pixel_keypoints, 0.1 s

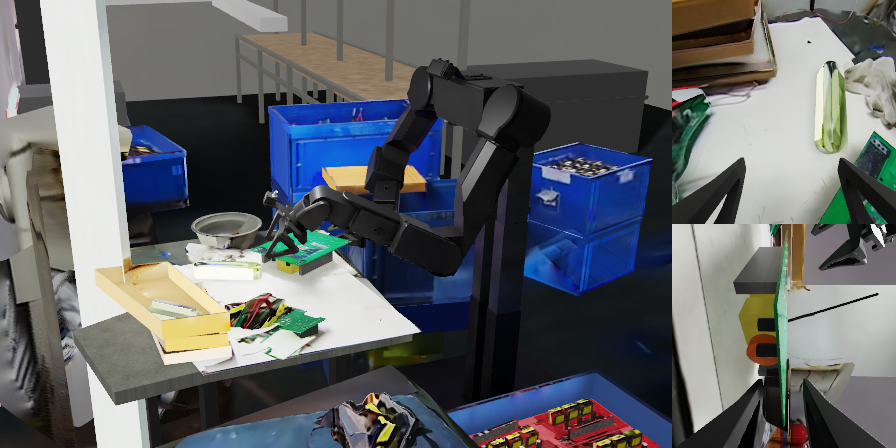R -10 30 2064, -84 22 -50, -3 -93 -36, 31. L -157 51 1813, -74 61 30, -7 -51 86, 75. Camera 793, 0 -94 -34

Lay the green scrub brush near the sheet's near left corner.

R535500502501529502500499501 L459487510427515515425550513
